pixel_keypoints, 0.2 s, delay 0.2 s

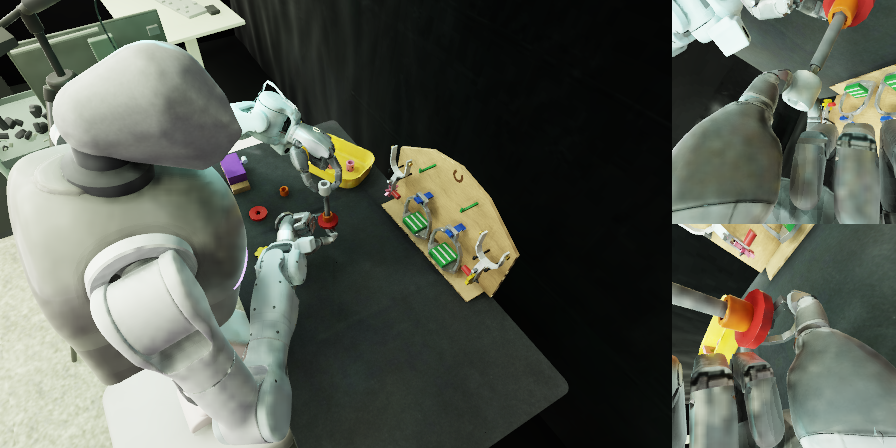R -24 1 1067, 85 -36 38, 51 72 -47, 64, tips -57 -60 202, -56 -139 201, -27 -79 96, -7 -82 91, 12 -87 82. L -30 -91 966, 15 91 39, 97 -22 13, 29, tips -51 76 195, -51 116 195, -26 79 97, -7 82 92, 11 86 82. Camera 926, 0 -63 -78

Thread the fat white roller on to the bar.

R453525500488493491495509510t500501500i500501500 L480379504493447502485449506t500499500i500499500m500500500l500500500
